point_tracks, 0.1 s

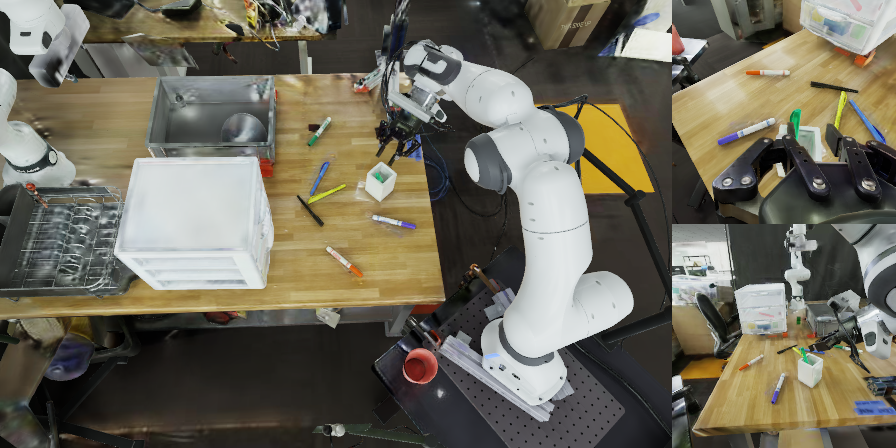R 146 -197 1298, -52 81 26, -75 -58 32, 42. Camera 1229, 1 -44 -90
0: (407.6, 122.8, 1.267)
1: (393.1, 163.5, 1.288)
2: (376.9, 152.4, 1.308)

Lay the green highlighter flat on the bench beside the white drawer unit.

0: (403.7, 133.6, 1.263)
1: (389.8, 174.3, 1.292)
2: (373.4, 162.8, 1.310)
